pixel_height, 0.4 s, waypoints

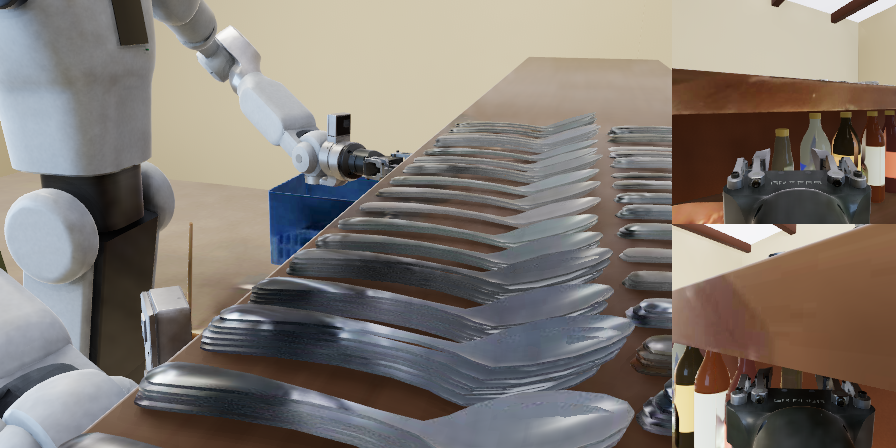R 99 252 484, 93 -7 37, 37 0 -93, 51. L 153 264 1117, 65 -7 -76, -76 0 -65, 51. Camera 494, 0 31 95, 100 0 0

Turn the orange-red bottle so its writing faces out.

R410332238500499500501 L426171230500501500501
